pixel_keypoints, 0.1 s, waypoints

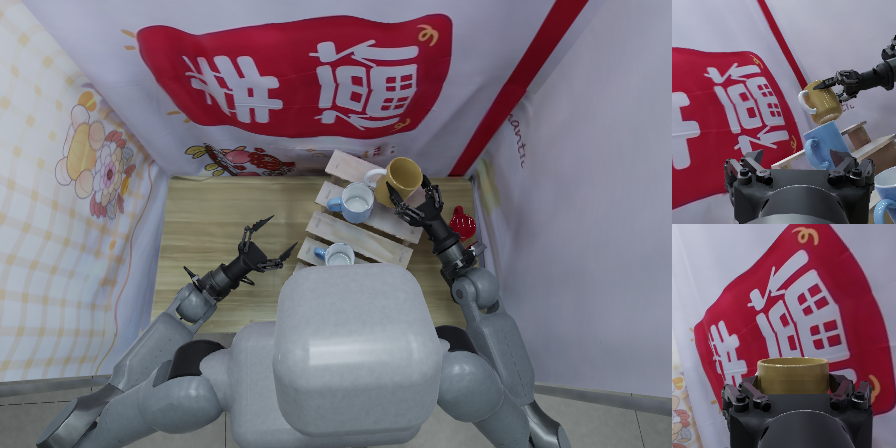R 149 -109 1001, -55 -83 8, 75 -46 47, 84. L -128 16 1073, 77 -64 -5, 63 74 21, 88. Camera 1331, 0 -30 -96

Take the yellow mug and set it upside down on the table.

R588503501552445474566430500 L436551483488531477457478476
